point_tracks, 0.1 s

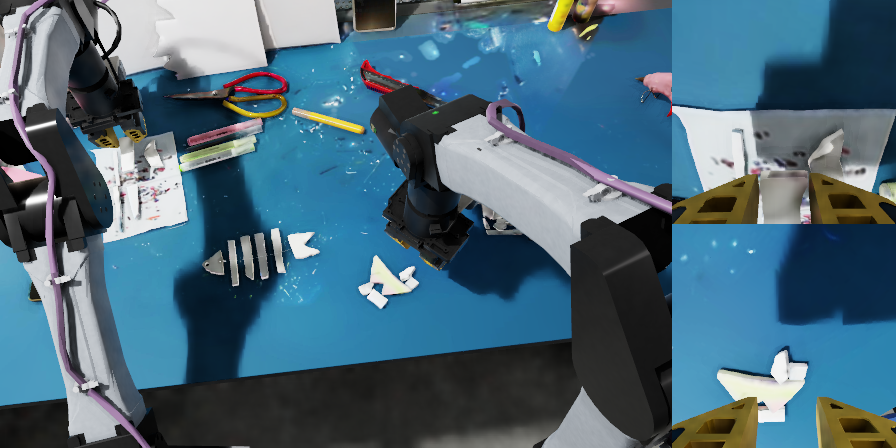R 111 31 703, 4 46 88, 77 55 -33, 25. L -326 -134 828, 3 46 89, 95 -28 11, 21. Camera 719, -3 -44 -90
0: (431.4, 202.2, 0.597)
1: (407.0, 238.5, 0.711)
2: (434.9, 257.8, 0.696)
10: (91.0, 83.2, 0.722)
11: (137.7, 133.8, 0.831)
12: (111.3, 140.6, 0.826)

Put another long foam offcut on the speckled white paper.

0: (427.7, 205.4, 0.591)
1: (403.0, 239.7, 0.705)
2: (430.4, 259.7, 0.691)
10: (94.6, 94.8, 0.747)
11: (138.8, 142.5, 0.856)
12: (115.6, 148.3, 0.852)
